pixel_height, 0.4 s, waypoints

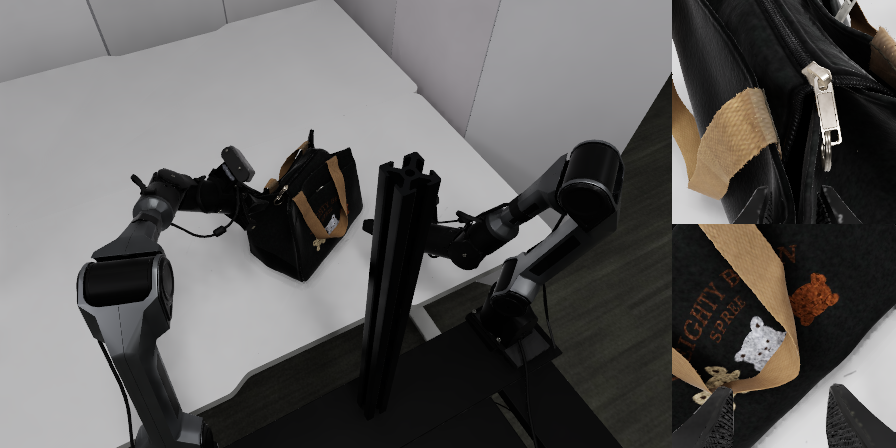R 80 816 630, -71 44 55, 68 64 37, 38. L -153 763 652, 57 66 48, 55 13 -83, 17. Camera 937, 0 79 61, 100 0 0

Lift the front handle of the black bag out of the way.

R374230115500500502501 L259201175500500500483
